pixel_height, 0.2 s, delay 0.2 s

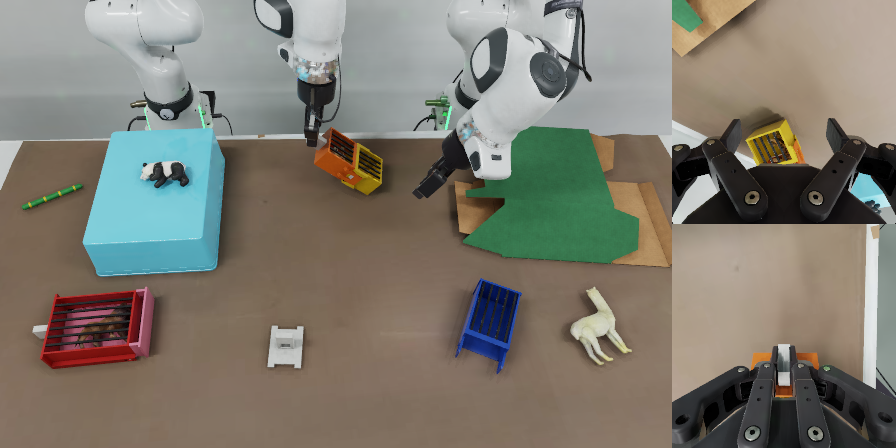R -37 764 782, -8 100 -5, 9 6 99, 13. L 198 771 670, -36 92 18, -55 -5 -84, 87. Camera 889, 2 81 59, 100 -2 0

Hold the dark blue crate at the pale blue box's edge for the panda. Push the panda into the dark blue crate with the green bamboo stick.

R348130169507501535487 L440214108494542488501
